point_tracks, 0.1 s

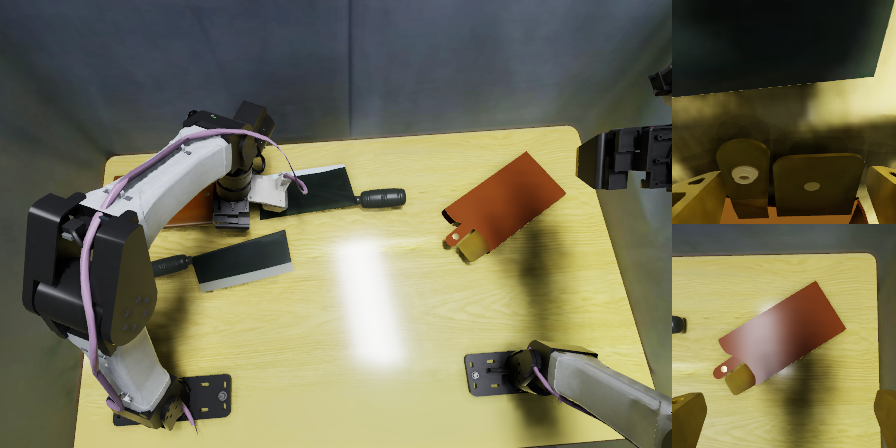R 353 -81 439, -3 -19 98, 100 -8 1, 88. L -203 -37 715, -26 31 91, 7 95 -31, 71. Camera 697, 0 -28 -96
0: (736.4, 157.8, 0.321)
1: (582.3, 160.7, 0.438)
2: (669.6, 153.7, 0.440)
10: (233.4, 179.2, 0.606)
11: (233.2, 227.0, 0.701)
12: (234.0, 184.0, 0.729)

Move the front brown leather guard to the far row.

0: (736.4, 157.7, 0.321)
1: (582.0, 160.6, 0.438)
2: (669.9, 153.5, 0.440)
10: (227.7, 180.9, 0.610)
11: (231.5, 225.2, 0.709)
12: (231.4, 187.1, 0.733)
